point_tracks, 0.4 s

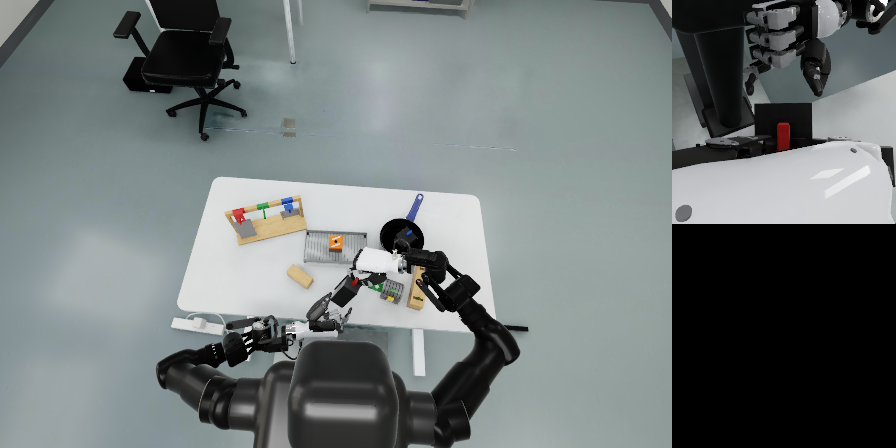R 61 178 984, -54 77 35, -82 -57 -2, 9, tips -54 122 195, -56 170 188, -63 128 153, -84 130 144, -104 131 134. L 15 245 990, 50 -73 46, 82 58 2, 67, tips 39 109 194, 39 196 189, 56 130 159, 76 134 150, 96 137 141. Camera 1147, 2 -43 -90
0: (377.9, 252.6, 0.941)
1: (359.2, 283.2, 0.984)
2: (351.8, 278.0, 0.983)
3: (-0.054, 0.122, 0.195)
4: (-0.056, 0.170, 0.188)
5: (-0.063, 0.128, 0.153)
6: (-0.084, 0.130, 0.144)
7: (-0.104, 0.131, 0.134)
10: (320.9, 335.3, 0.935)
11: (352.1, 309.2, 0.991)
12: (329.7, 293.6, 0.989)
13: (0.039, 0.109, 0.194)
14: (0.039, 0.196, 0.189)
15: (0.056, 0.130, 0.159)
16: (0.076, 0.134, 0.150)
17: (0.096, 0.137, 0.141)

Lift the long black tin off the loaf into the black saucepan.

0: (378.0, 252.6, 0.941)
1: (358.2, 282.4, 0.984)
2: (353.0, 278.8, 0.984)
10: (319.3, 337.9, 0.931)
11: (351.2, 311.9, 0.987)
12: (327.7, 295.5, 0.985)
